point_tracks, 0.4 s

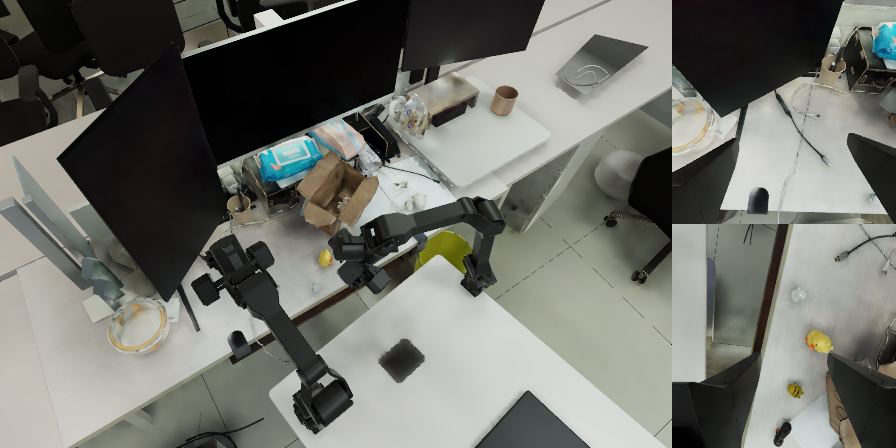R 38 121 1209, -35 37 86, -68 -74 4, 52. L -262 103 1064, -45 -12 89, 80 -50 33, 85. Camera 1230, 0 -57 -82
0: (367.7, 254.8, 1.105)
1: (358.7, 277.9, 1.207)
2: (340.9, 258.5, 1.210)
10: (240.0, 277.9, 0.958)
11: (246.2, 255.2, 1.082)
12: (207.9, 278.6, 1.047)

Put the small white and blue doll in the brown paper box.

0: (350.2, 256.2, 1.120)
1: (341.4, 283.1, 1.213)
2: (332.9, 259.2, 1.236)
10: (239.9, 277.8, 0.958)
11: (246.2, 255.1, 1.082)
12: (207.9, 278.6, 1.047)
